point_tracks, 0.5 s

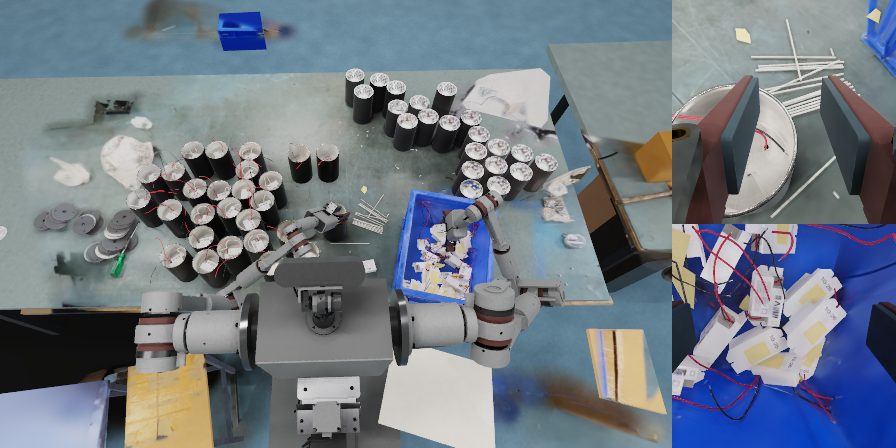R 383 38 1353, 2 21 98, -2 -98 21, 78. L 24 -43 1381, 50 -19 85, 76 57 -32, 32. Camera 1414, -1 -47 -88
0: (453.1, 227.8, 1.235)
1: (444.6, 248.2, 1.342)
2: (442.5, 221.2, 1.363)
10: (325.6, 217.8, 1.280)
11: (348.2, 216.2, 1.373)
12: (337.3, 208.1, 1.390)

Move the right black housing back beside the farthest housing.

0: (453.4, 228.5, 1.236)
1: (444.9, 248.9, 1.343)
2: (442.8, 221.9, 1.364)
10: (327.3, 226.1, 1.332)
11: (347.9, 223.3, 1.428)
12: (339.4, 216.9, 1.441)
